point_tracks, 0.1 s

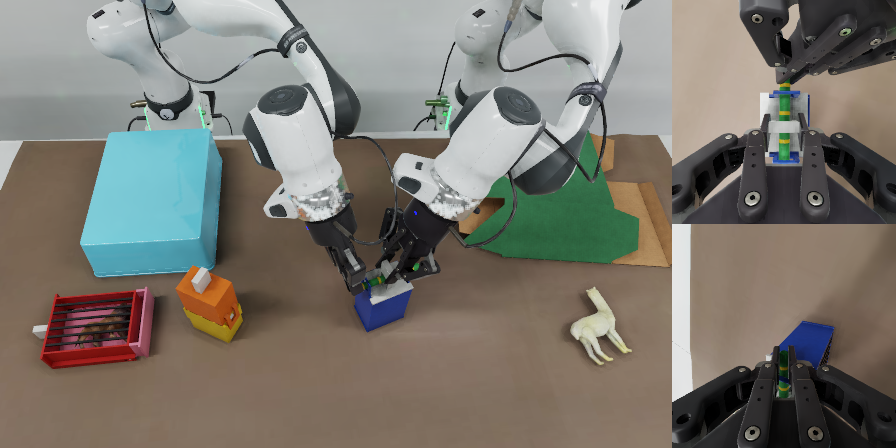R 30 105 842, 29 79 54, -39 -42 82, 11. L 88 79 841, -41 67 62, -41 -75 52, 31. Camera 889, 2 -59 -81
0: (333.0, 230.5, 0.777)
1: (357.5, 291.0, 0.829)
2: (349.8, 281.3, 0.855)
10: (425.1, 223.3, 0.766)
11: (381.2, 258.9, 0.855)
12: (395.2, 282.8, 0.828)

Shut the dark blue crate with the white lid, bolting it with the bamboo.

0: (332.9, 230.5, 0.777)
1: (356.5, 289.9, 0.832)
2: (350.6, 282.5, 0.852)
10: (425.0, 223.3, 0.766)
11: (384.5, 264.7, 0.848)
12: (391.5, 276.7, 0.835)
